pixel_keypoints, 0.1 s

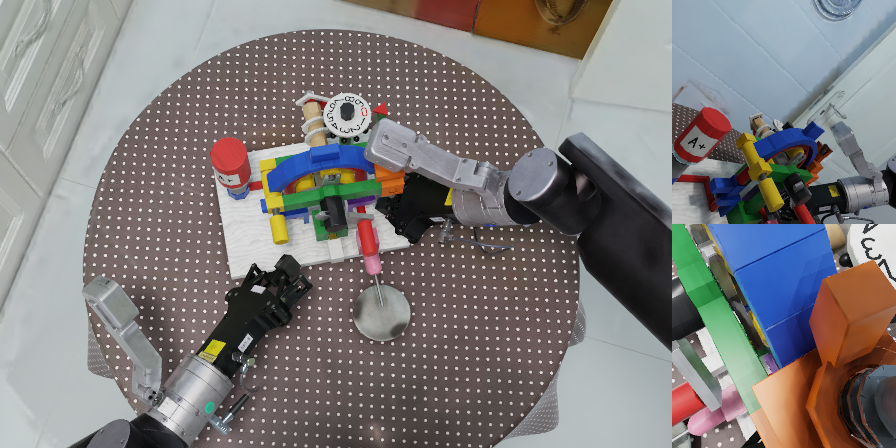R 61 -21 1116, -62 3 79, 33 -90 29, 0. L -51 45 992, 55 -75 36, 63 9 -77, 0. Camera 1075, 0 -32 -95

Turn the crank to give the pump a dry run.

R623477506550496507555473507 L383686502456554501445550501
